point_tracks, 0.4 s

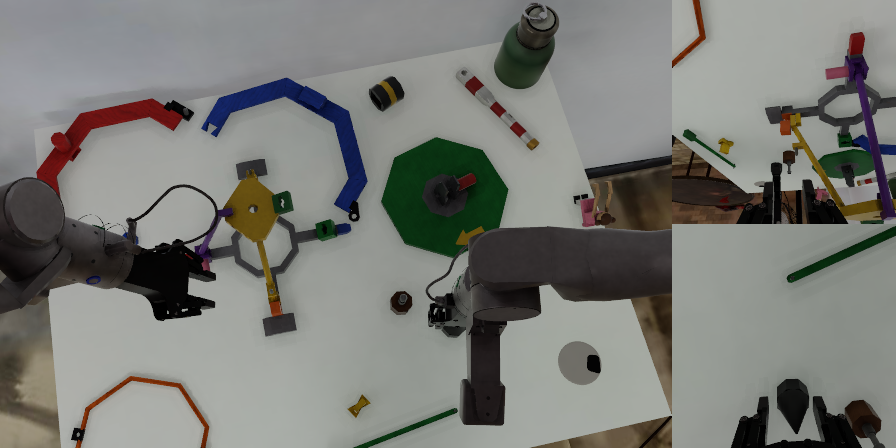R 166 135 934, 0 32 95, -100 -5 2, 42. L -156 78 816, 52 28 81, -4 -94 34, 26. Camera 960, 0 -31 -95
0: (474.3, 304.6, 0.820)
1: (480.5, 324.3, 0.933)
2: (434.8, 321.6, 0.934)
10: (127.5, 267.2, 0.719)
11: (204.9, 271.3, 0.824)
12: (203.8, 309.0, 0.808)

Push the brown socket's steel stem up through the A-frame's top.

0: (477.5, 300.7, 0.796)
1: (483.7, 321.1, 0.909)
2: (435.8, 318.5, 0.910)
10: (127.7, 267.1, 0.718)
11: (205.2, 270.9, 0.824)
12: (204.0, 309.3, 0.808)
